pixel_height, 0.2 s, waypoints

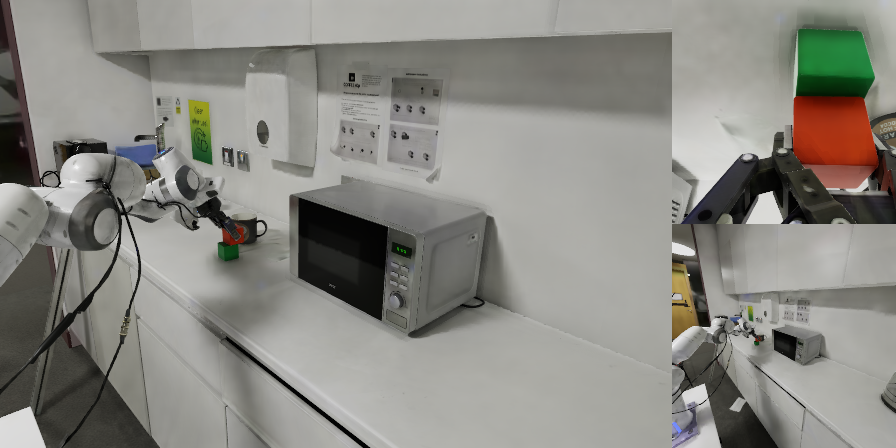R -318 494 1383, 45 82 36, -65 1 76, 50. Camera 571, 1 31 95, 100 -2 0

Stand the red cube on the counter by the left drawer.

R232235075501499501460
